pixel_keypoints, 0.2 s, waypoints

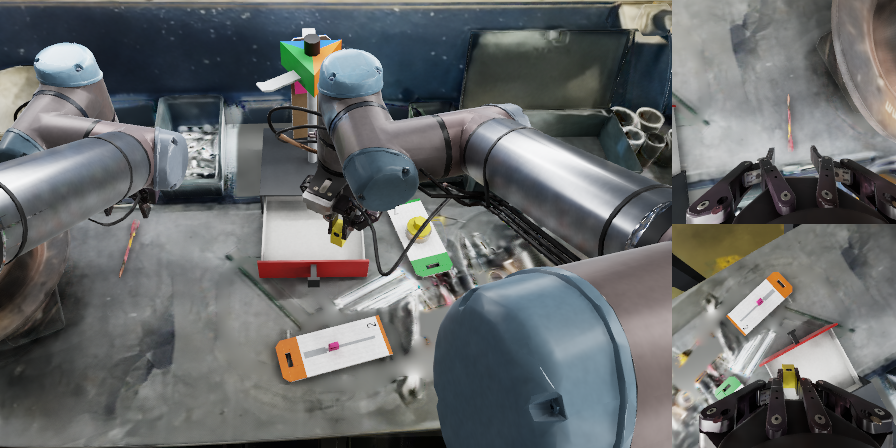R 6 6 914, -3 59 80, -89 -39 25, 19. L -364 -25 985, -4 59 81, -100 -7 1, 60. Camera 847, 3 -59 -81

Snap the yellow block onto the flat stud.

R506440495509515498497507494 L273409500269476500317481500
